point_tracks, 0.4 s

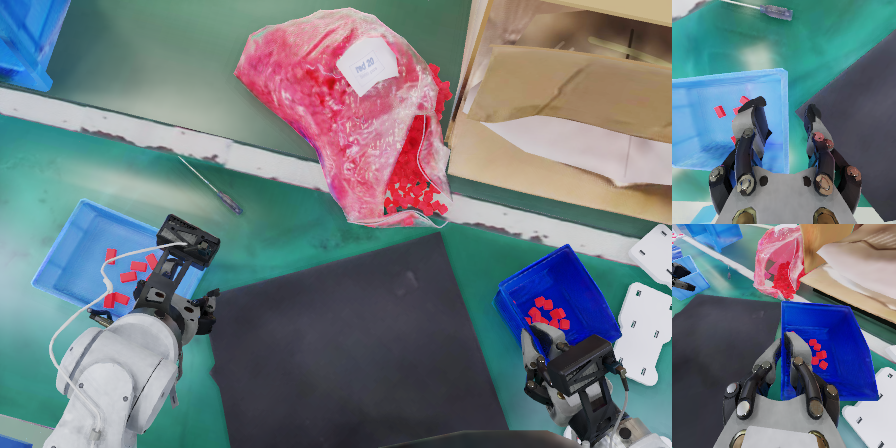R 234 134 929, -49 -70 52, 87 -46 20, 3. L -189 83 994, 12 -30 94, 90 44 2, 46. Camera 1025, 0 -25 -97
0: (593.0, 415.1, 0.866)
1: (520.1, 338.1, 0.927)
2: (535.3, 329.1, 0.931)
10: (159.9, 326.7, 0.881)
11: (214.1, 298.3, 0.995)
12: (168.5, 275.9, 0.993)

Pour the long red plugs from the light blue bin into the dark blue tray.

0: (600.7, 419.2, 0.839)
1: (518.6, 343.8, 0.892)
2: (530.5, 335.9, 0.901)
10: (159.9, 326.7, 0.881)
11: (213.9, 298.2, 0.995)
12: (168.8, 276.1, 0.994)
